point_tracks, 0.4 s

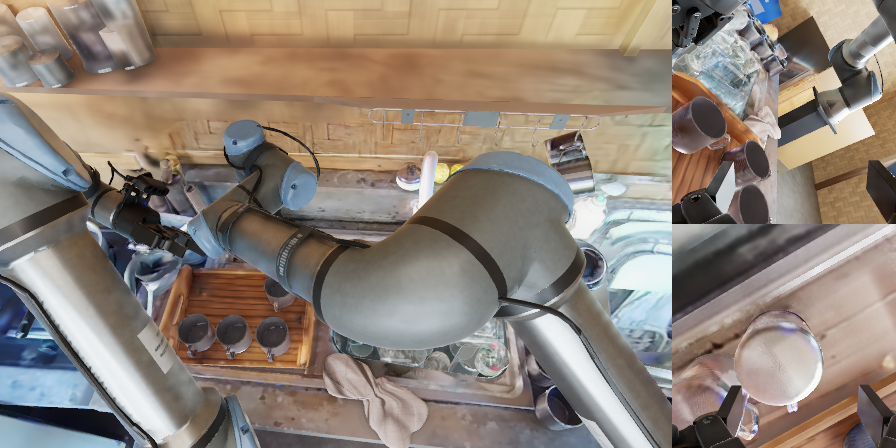R -146 35 957, 7 62 78, 82 41 -40, 79. L -277 58 797, 89 44 -13, -11 -6 -99, 88. Camera 870, -5 -58 -82
0: (264.6, 205.5, 0.864)
1: (259.6, 230.2, 0.977)
2: (291.0, 247.7, 0.937)
10: (146.5, 226.6, 0.812)
11: (183.4, 253.7, 0.743)
12: (208.3, 252.8, 0.850)

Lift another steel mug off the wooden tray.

0: (265.8, 201.9, 0.873)
1: (262.1, 221.7, 0.992)
2: (289.3, 244.1, 0.950)
10: (146.5, 226.6, 0.812)
11: (183.5, 253.7, 0.743)
12: (208.2, 252.8, 0.850)
